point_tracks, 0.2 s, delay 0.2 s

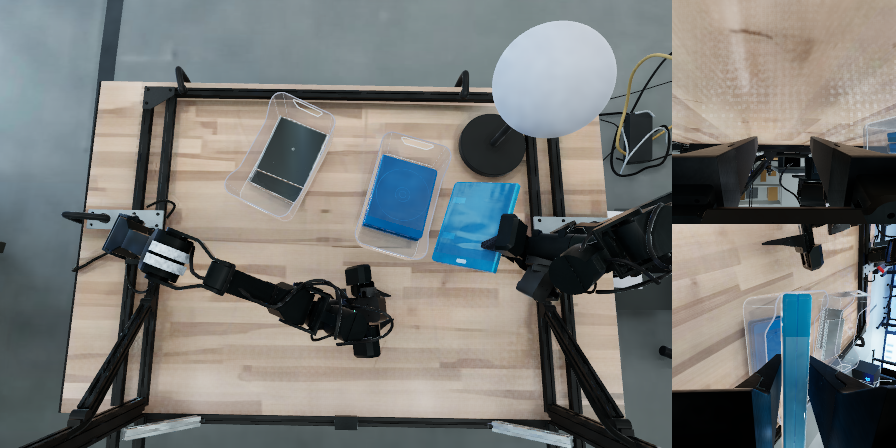R 279 40 800, -67 -2 74, -69 -36 -63, 14. L 111 183 959, 80 4 59, -10 -97 20, 46. Camera 1012, 0 -20 -98
0: (558.9, 250.5, 0.711)
1: (494.1, 249.3, 0.811)
2: (485.3, 243.2, 0.790)
10: (343.2, 312.7, 0.888)
11: (385.0, 292.9, 0.966)
12: (388.8, 323.6, 0.953)

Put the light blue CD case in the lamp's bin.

0: (552.9, 225.4, 0.687)
1: (485.3, 226.6, 0.783)
2: (479.7, 222.7, 0.771)
10: (342.8, 312.4, 0.876)
11: (385.0, 290.3, 0.954)
12: (389.7, 325.1, 0.939)
